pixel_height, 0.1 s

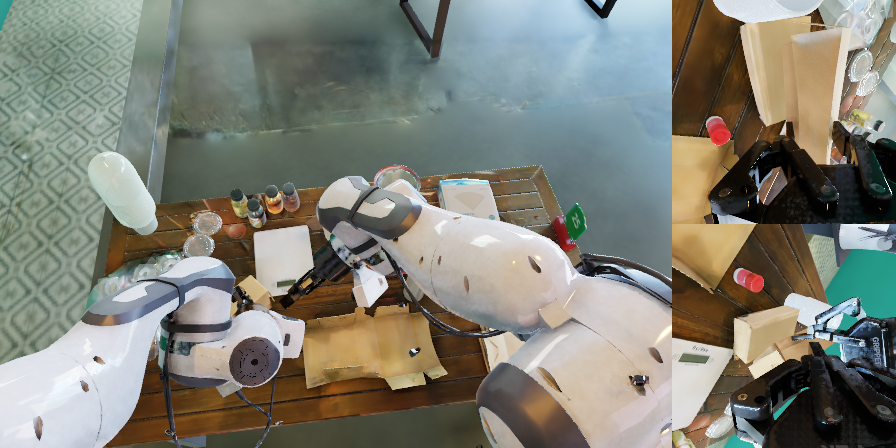R -115 870 320, -71 61 -36, -33 -73 -60, 0. L -194 911 319, -21 83 51, -51 -54 67, 46. Camera 1053, -2 87 50, 100 2 0

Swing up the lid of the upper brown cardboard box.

R282305173500500500500 L251307153489500492460
